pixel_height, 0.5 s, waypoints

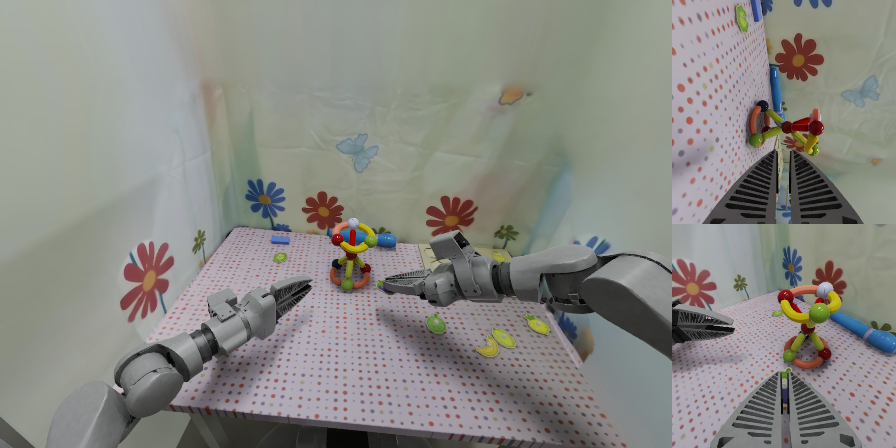R 128 466 469, -64 56 52, 67 7 74, 7. L -73 476 473, 64 17 75, 9 -99 14, 15. Base. Camera 587, 0 54 84, 100 0 0

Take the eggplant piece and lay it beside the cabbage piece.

R373291127499484502494 L321294116506513496501 B500500500
